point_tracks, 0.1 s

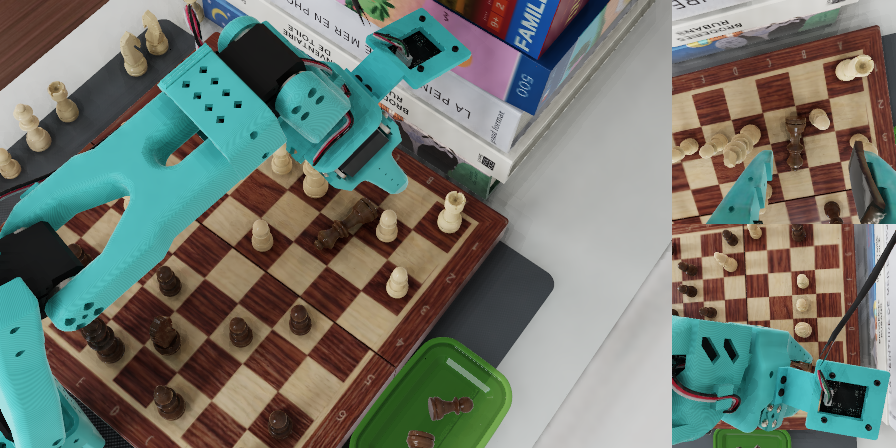R 26 -40 517, 32 15 94, 64 70 -33, 27. Camera 555, 1 -45 -89
0: (311.5, 107.4, 0.405)
1: (353.5, 136.5, 0.525)
2: (402.1, 186.5, 0.509)

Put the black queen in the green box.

0: (301.0, 118.3, 0.414)
1: (339.4, 148.6, 0.535)
2: (387.1, 199.7, 0.519)
